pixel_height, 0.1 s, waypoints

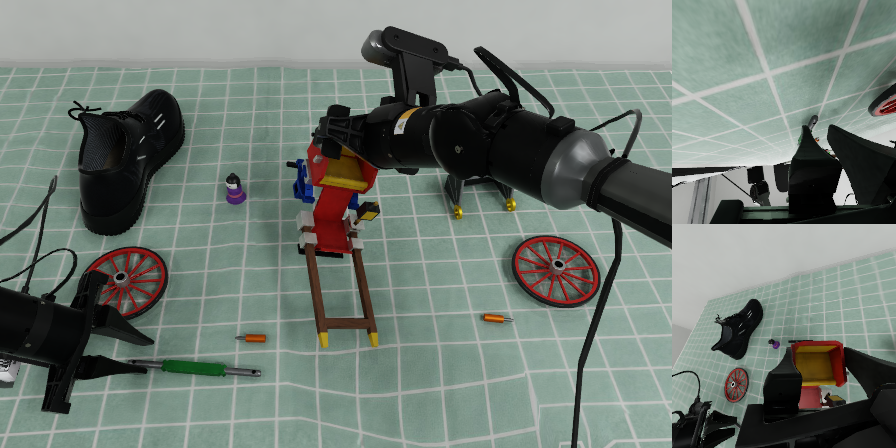R 19 424 472, -46 62 63, 87 44 20, 72. L -221 554 262, 63 77 12, 8 -22 97, 24. Camera 577, 0 77 63, 100 -1 0

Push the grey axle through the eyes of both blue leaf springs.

R350143152500500499460 L139361015496499501499
